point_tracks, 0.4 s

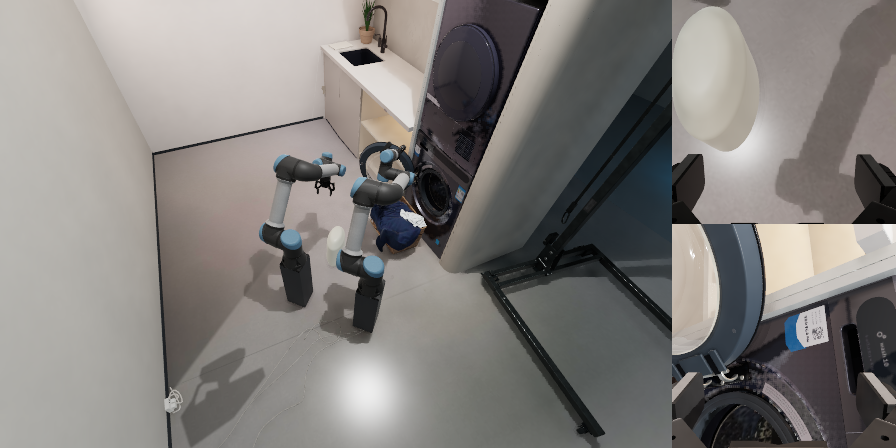R 428 -472 2126, 45 -24 86, 58 -66 -49, 85. L -87 -217 2311, -9 91 41, -98 -16 14, 85. Camera 2073, 0 -67 -74
0: (394.3, 155.0, 2.023)
1: (394.4, 159.9, 2.151)
2: (404.9, 148.0, 2.100)
10: (325.4, 178.5, 2.262)
11: (317.2, 193.2, 2.319)
12: (331.2, 195.4, 2.304)

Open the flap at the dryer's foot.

0: (417.6, 139.7, 1.930)
1: (418.7, 144.4, 2.054)
2: (427.8, 130.0, 1.995)
10: (325.4, 178.5, 2.261)
11: (317.2, 193.2, 2.319)
12: (331.2, 195.4, 2.304)
